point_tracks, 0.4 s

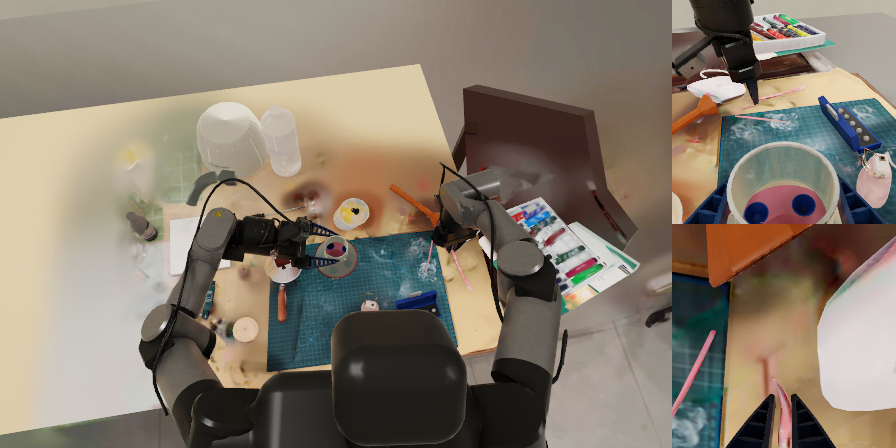R 321 71 1274, 7 52 85, 95 -30 11, 10. L -3 60 1126, 97 14 21, -5 92 -39, 59. Camera 1217, -1 -39 -92
0: (459.2, 227.7, 1.172)
1: (447.1, 251.5, 1.272)
2: (457.1, 248.1, 1.276)
10: (286.1, 242.0, 1.101)
11: (334.0, 263.9, 1.111)
12: (335.6, 233.5, 1.141)

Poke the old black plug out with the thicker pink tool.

0: (459.2, 227.9, 1.172)
1: (444.8, 252.1, 1.272)
2: (459.2, 247.2, 1.277)
10: (286.1, 242.1, 1.101)
11: (334.4, 255.8, 1.119)
12: (335.2, 241.3, 1.133)
